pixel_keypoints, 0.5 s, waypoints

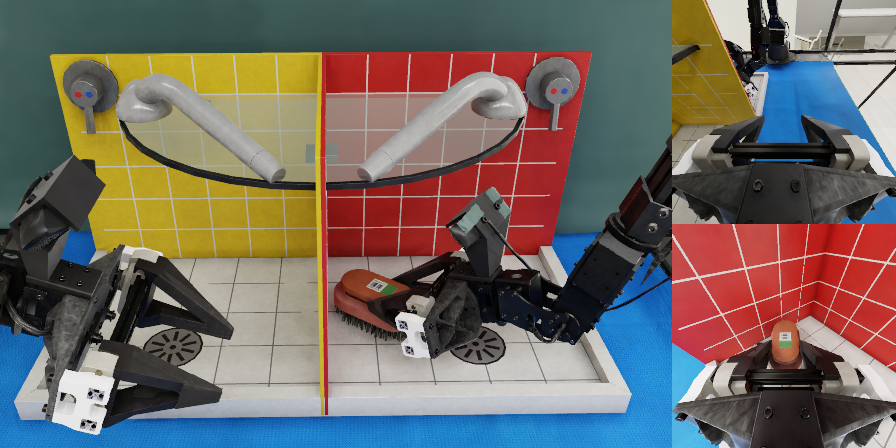R 59 78 726, -78 -4 62, 57 -44 69, 45. L -94 100 489, 94 29 19, 1 53 -85, 62. Camera 508, 0 -85 -52

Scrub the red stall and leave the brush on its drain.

R623570578539552612551543565 L219634500369760496386640504
